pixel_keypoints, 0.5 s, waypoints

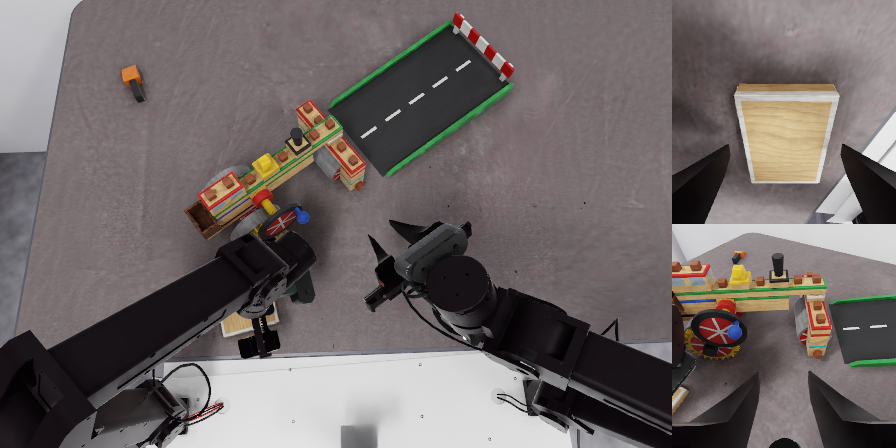R 69 15 609, -53 -52 67, 80 -56 20, 37. L -151 145 726, -25 35 90, 28 92 -28, 85. Camera 765, 0 -30 -95

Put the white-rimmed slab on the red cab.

R607594498535531500563500498 L417609522418677517405584519
